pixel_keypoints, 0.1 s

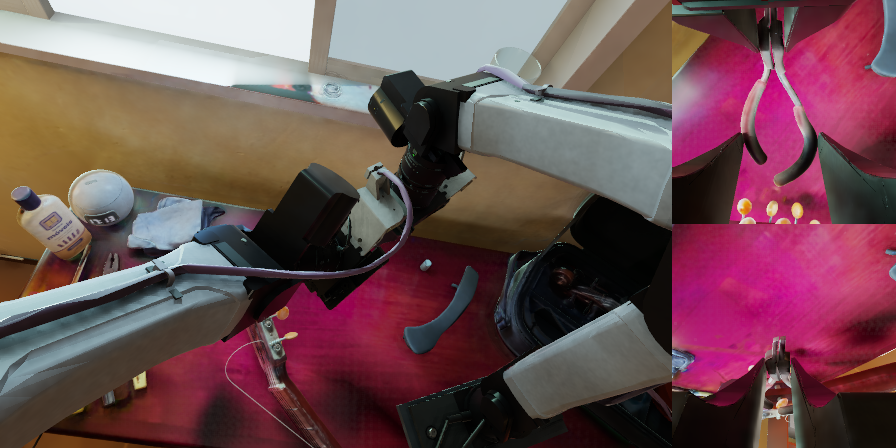R 65 17 576, -9 46 88, 61 73 -31, 18. L 6 59 547, 49 0 87, 58 75 -33, 57. Camera 686, 15 -48 -87

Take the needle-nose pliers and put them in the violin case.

R560452505539508499546522508 L455574500517588504491534497
